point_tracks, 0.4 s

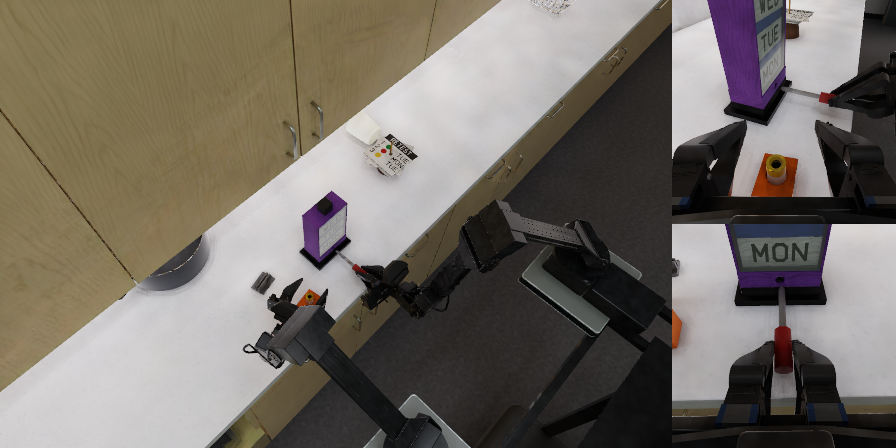R 68 126 1356, -65 -36 67, 70 -62 35, 14. L -58 159 1277, 40 -66 64, 91 36 -20, 65. Camera 1264, 1 -51 -86
0: (394.2, 291.4, 1.276)
1: (357.0, 275.4, 1.350)
2: (365.7, 267.1, 1.362)
10: (291.0, 324.9, 1.200)
11: (328.1, 293.8, 1.268)
12: (297.7, 280.9, 1.285)

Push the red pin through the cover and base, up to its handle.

0: (392.5, 290.3, 1.275)
1: (357.0, 272.6, 1.351)
2: (362.1, 267.7, 1.358)
10: (291.1, 324.9, 1.200)
11: (328.1, 293.7, 1.268)
12: (297.6, 280.9, 1.285)
